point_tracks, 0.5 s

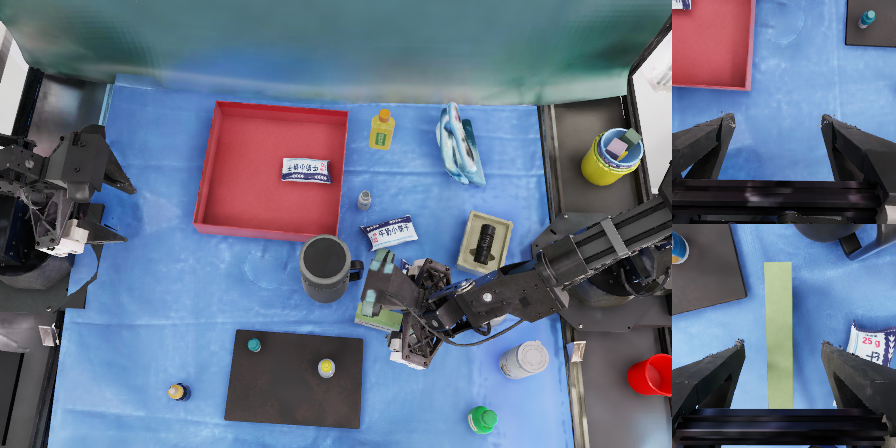R 95 146 876, -37 23 90, 28 -90 34, 56. L -288 -14 758, 52 31 80, -4 94 -34, 64. Camera 942, 1 -35 -94
0: (437.8, 310.4, 0.768)
1: (390.6, 340.7, 0.863)
2: (402.3, 294.6, 0.889)
10: (39.2, 180.1, 0.662)
11: (117.1, 243.0, 0.744)
12: (127.9, 184.7, 0.772)

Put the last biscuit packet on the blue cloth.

0: (442.7, 278.8, 0.694)
1: (391.0, 314.6, 0.790)
2: (404.6, 265.0, 0.815)
10: (39.2, 180.0, 0.662)
11: (117.0, 243.3, 0.743)
12: (128.0, 184.3, 0.772)
